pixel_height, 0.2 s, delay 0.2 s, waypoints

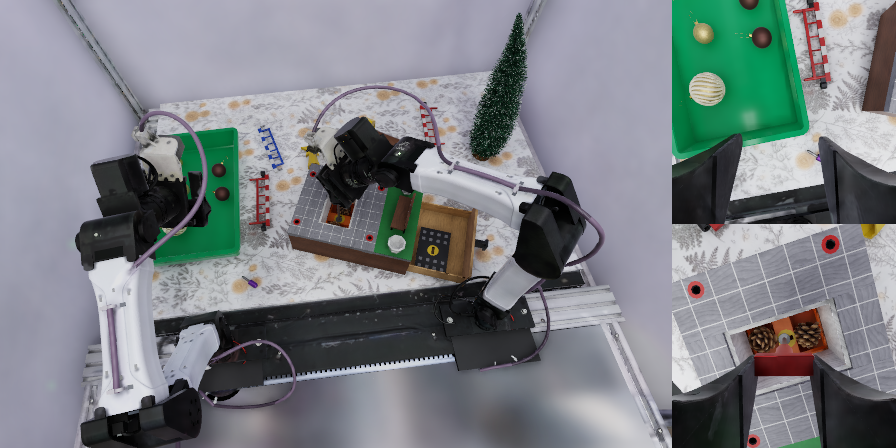R -11 720 453, -57 75 33, 52 1 85, 42. L -302 631 369, 6 66 75, 100 -1 -7, 63. Camera 881, -2 89 46, 100 2 0

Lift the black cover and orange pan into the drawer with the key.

R344191157499567497458 L190205250500501500501
